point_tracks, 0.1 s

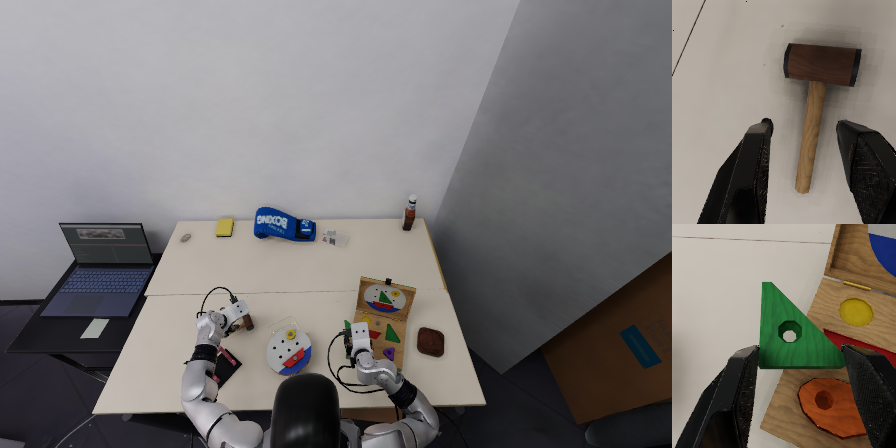R 60 357 925, -14 -19 97, 99 -8 13, 47. L -352 338 992, 10 30 95, 58 76 -30, 35. Camera 1023, 0 -69 -73
0: (363.3, 358.8, 0.808)
1: (344.3, 336.3, 0.921)
2: (364.7, 333.5, 0.929)
10: (217.1, 322.6, 0.878)
11: (238.0, 328.7, 0.984)
12: (230.4, 315.0, 1.000)

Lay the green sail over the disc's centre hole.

0: (353.5, 359.1, 0.804)
1: (339.4, 336.1, 0.917)
2: (346.1, 334.4, 0.921)
10: (217.1, 322.6, 0.878)
11: (238.0, 328.8, 0.983)
12: (230.4, 314.9, 1.000)
